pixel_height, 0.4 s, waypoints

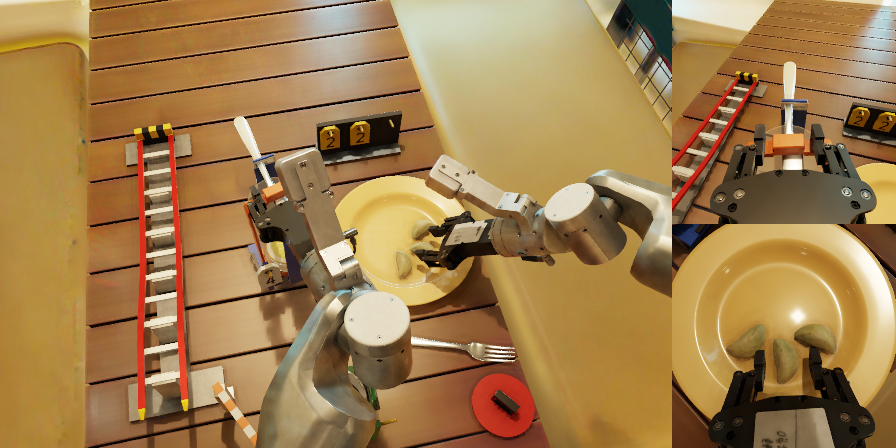R 145 767 406, -56 77 32, 51 0 86, 39. L -73 594 386, -45 28 85, 89 1 46, 41. Camera 809, 0 87 50, 100 0 0

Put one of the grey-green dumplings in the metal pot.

R430246030500500500501 L277191214500500500501
